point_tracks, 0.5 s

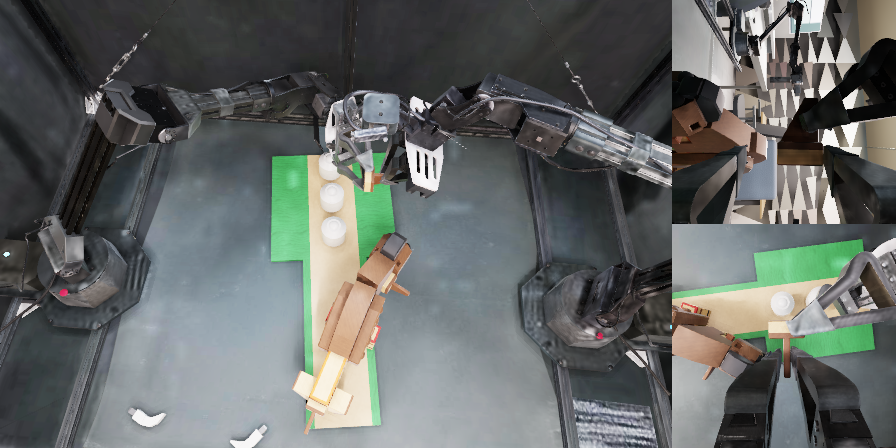R 80 -77 727, -50 35 79, 7 -89 45, 5. L 52 -80 754, 44 80 -41, 1 -46 -89, 53. Camera 867, 1 -44 -90
0: (436.2, 138.4, 0.632)
1: (385.5, 182.6, 0.721)
2: (385.8, 169.4, 0.733)
10: (335.2, 125.2, 0.803)
11: (368.6, 163.5, 0.722)
12: (365.5, 187.7, 0.787)

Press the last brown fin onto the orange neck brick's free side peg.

0: (435.8, 138.2, 0.632)
1: (385.1, 181.1, 0.722)
2: (385.4, 170.6, 0.731)
10: (336.2, 126.3, 0.794)
11: (369.4, 166.7, 0.715)
12: (366.4, 189.9, 0.779)
